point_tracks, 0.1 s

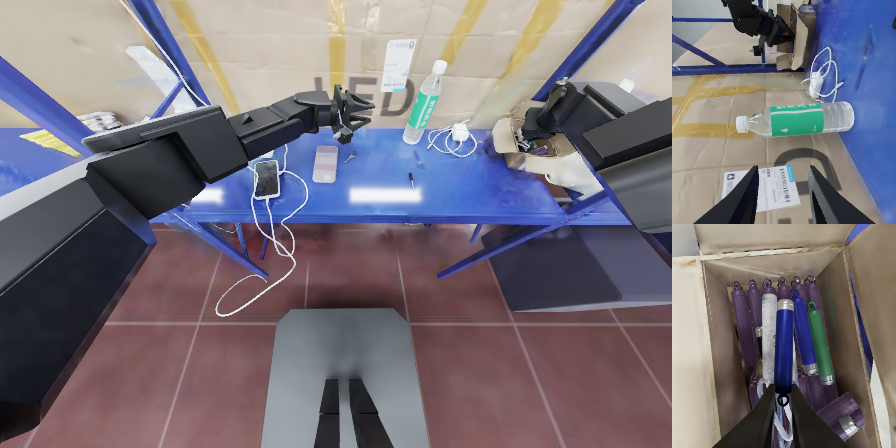R 603 -271 588, 32 10 94, 91 25 -34, 11. L 84 -288 488, 97 -13 22, -12 51 85, 33. Base. Camera 446, 0 -49 -87
0: (559.1, 112.0, 0.475)
1: (522.6, 136.8, 0.593)
2: (535.0, 137.8, 0.583)
10: (323.2, 113.3, 0.462)
11: (365.8, 123.0, 0.511)
12: (371.4, 102.2, 0.465)
base: (0.000, 0.000, 0.000)

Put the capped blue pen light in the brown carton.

0: (559.1, 112.0, 0.475)
1: (524.7, 137.0, 0.591)
2: (532.7, 137.6, 0.585)
10: (323.2, 113.3, 0.461)
11: (365.8, 123.2, 0.511)
12: (371.5, 102.1, 0.465)
base: (0.000, 0.000, 0.001)
